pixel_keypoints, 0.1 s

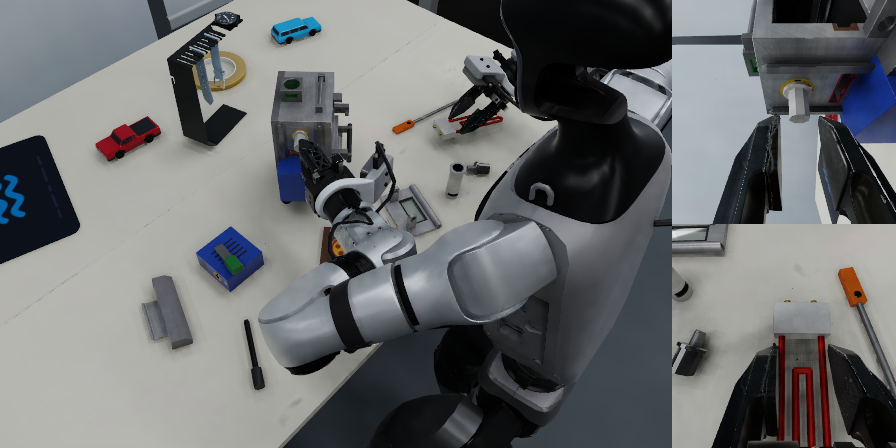R 216 -178 992, -69 62 37, -36 -74 57, 33. L -43 -97 778, -47 -68 57, 2 63 77, 24. Camera 711, 0 -61 -79

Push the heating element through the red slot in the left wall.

R677274500625354509619343491 L515497484476426490473388485
